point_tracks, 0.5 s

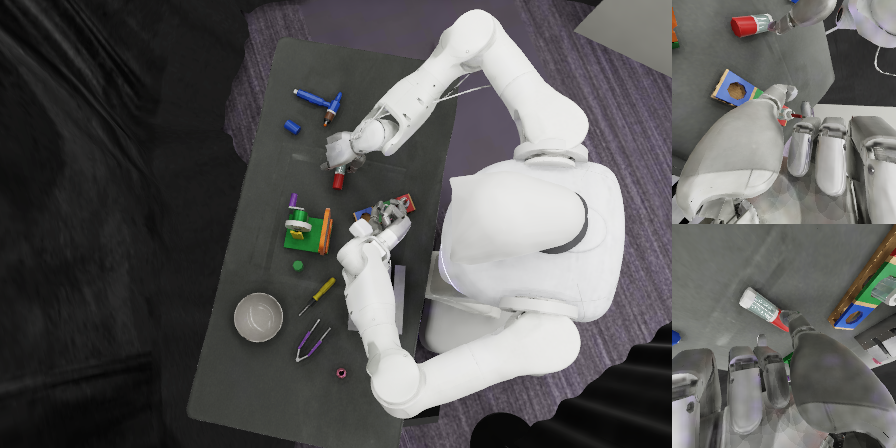R 14 -166 1406, 0 13 99, 99 16 -2, 41, tips -53 -64 200, -52 -114 198, -28 -72 101, -7 -73 95, 13 -82 86. L 138 -57 1305, -11 -85 51, 98 -17 -8, 18, tips -45 76 193, -44 102 192, -26 75 101, -7 77 96, 12 80 85. Camera 1402, 0 -21 -98
0: (340.9, 156.2, 1.287)
1: (330.5, 165.5, 1.407)
2: (350.9, 168.7, 1.406)
3: (-0.053, -0.064, 0.200)
4: (-0.052, -0.114, 0.198)
5: (-0.028, -0.072, 0.101)
6: (-0.007, -0.073, 0.095)
7: (0.013, -0.082, 0.086)
10: (394.3, 241.3, 1.243)
11: (393.6, 201.7, 1.304)
12: (379.9, 204.1, 1.307)
13: (-0.045, 0.076, 0.193)
14: (-0.044, 0.102, 0.192)
15: (-0.026, 0.075, 0.101)
16: (-0.007, 0.077, 0.096)
17: (0.012, 0.080, 0.085)

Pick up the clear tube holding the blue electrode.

0: (343.3, 141.3, 1.305)
1: (329.8, 165.4, 1.411)
2: (351.4, 168.9, 1.409)
3: (-0.053, -0.065, 0.200)
4: (-0.051, -0.114, 0.198)
10: (394.3, 241.3, 1.244)
11: (394.1, 201.6, 1.304)
12: (379.5, 204.1, 1.307)
13: (-0.045, 0.077, 0.193)
14: (-0.044, 0.101, 0.192)
